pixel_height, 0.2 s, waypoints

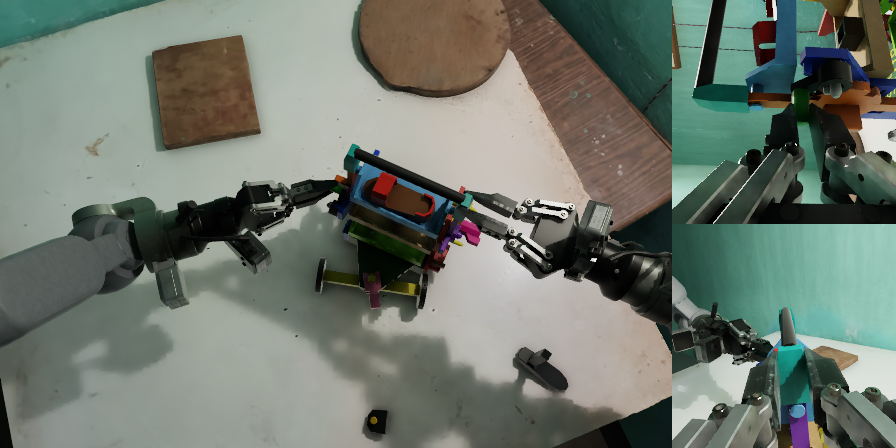R 154 669 262, -90 0 44, 44 -1 90, 21. L -7 740 314, 95 4 32, -2 100 -5, 11. Camera 922, 0 94 33, 100 0 0

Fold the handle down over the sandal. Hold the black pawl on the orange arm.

R469204254500500500479 L330187184514500492489
